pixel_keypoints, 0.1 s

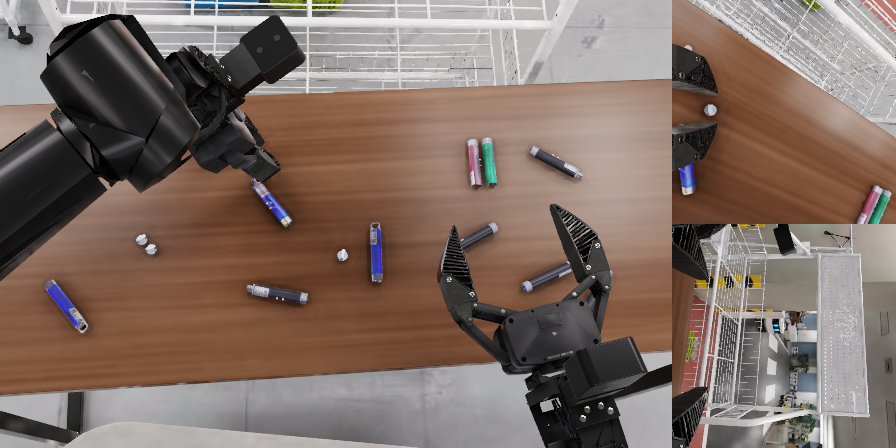R 158 -23 733, -24 -91 35, 97 -21 11, 98. L -87 -87 915, 30 12 95, 52 81 -26, 28. Camera 901, 5 -34 -94

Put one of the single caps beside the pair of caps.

L386364505438418504420377503
